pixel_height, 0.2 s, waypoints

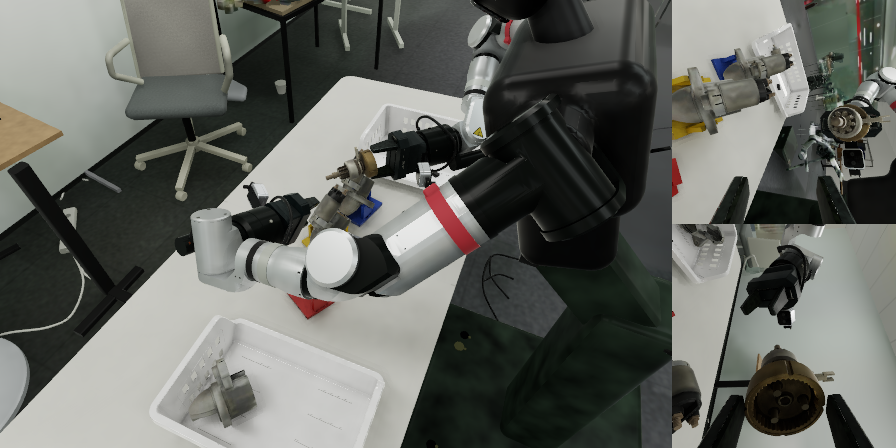R 87 596 750, -93 1 -37, -1 -100 0, 62. L -63 643 631, 60 36 72, 42 -90 11, 50. Camera 913, 0 73 68, 100 0 0

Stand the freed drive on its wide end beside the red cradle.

R375161317500500500459 L319198287510496470499
